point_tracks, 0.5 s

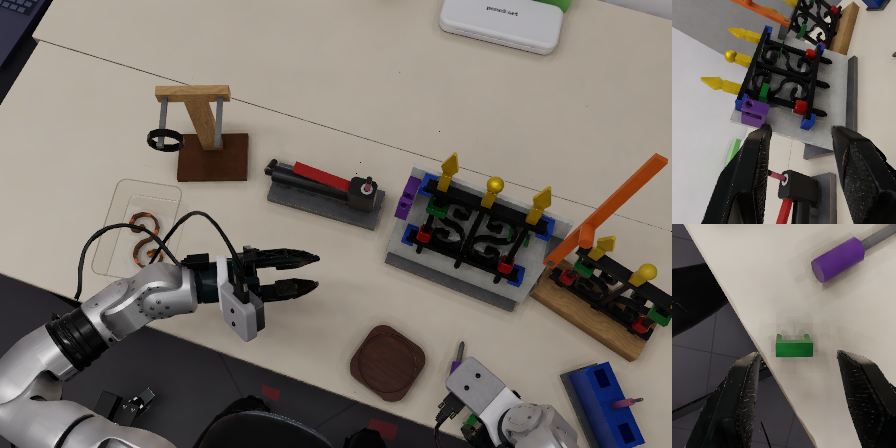R 190 254 838, -18 16 97, 72 -65 24, 46. L -33 59 778, 98 -9 17, -2 82 57, 36. Camera 922, 0 -36 -93
0: (522.2, 430.9, 0.722)
1: (463.2, 434.8, 0.830)
2: (496.3, 398.5, 0.846)
10: (209.5, 282.4, 0.758)
11: (308.9, 289.7, 0.794)
12: (308.9, 254.2, 0.762)

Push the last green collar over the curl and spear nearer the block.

0: (512.3, 429.9, 0.741)
1: (455.5, 435.0, 0.848)
2: (488.3, 399.3, 0.865)
10: (209.5, 282.6, 0.758)
11: (308.9, 290.0, 0.794)
12: (308.9, 254.4, 0.762)
